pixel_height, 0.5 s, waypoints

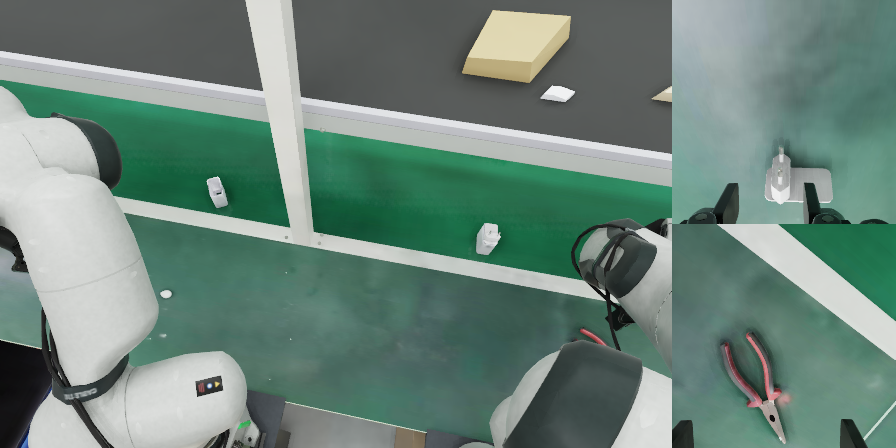R 550 776 221, 19 98 -4, 89 -16 42, 89. L -593 897 378, 59 79 -17, 24 2 97, 44. Camera 950, 0 89 46, 100 0 0

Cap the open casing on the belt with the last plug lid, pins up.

R636314174500500500499 L090267020502499498501
